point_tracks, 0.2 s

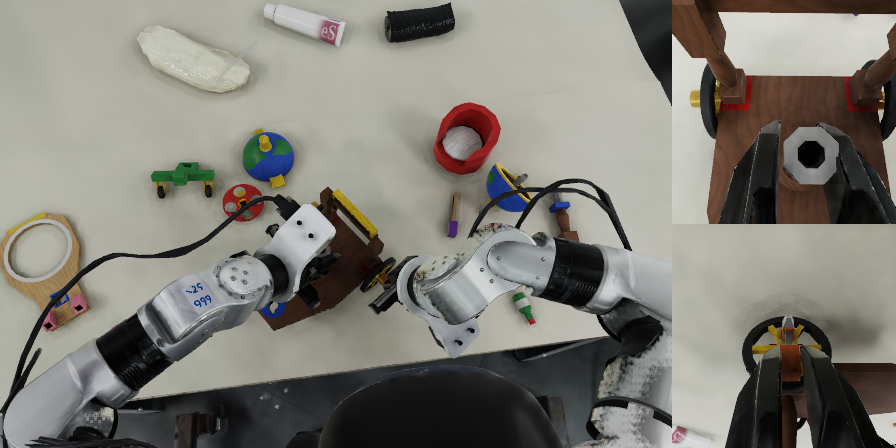R 75 76 629, -23 11 97, -75 61 -25, 11. L -9 34 631, 58 -23 79, 66 69 -28, 20. Camera 686, 0 -37 -93
0: (433.1, 283.8, 0.512)
1: (402.4, 275.7, 0.632)
2: (385.3, 290.9, 0.625)
10: (265.5, 280.0, 0.537)
11: (339.7, 261.6, 0.625)
12: (319.3, 239.7, 0.637)

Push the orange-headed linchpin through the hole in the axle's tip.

0: (432.2, 285.4, 0.519)
1: (398.8, 279.7, 0.637)
2: (387.8, 289.6, 0.632)
10: (265.6, 280.1, 0.537)
11: (334.5, 256.1, 0.628)
12: (324.3, 245.1, 0.634)
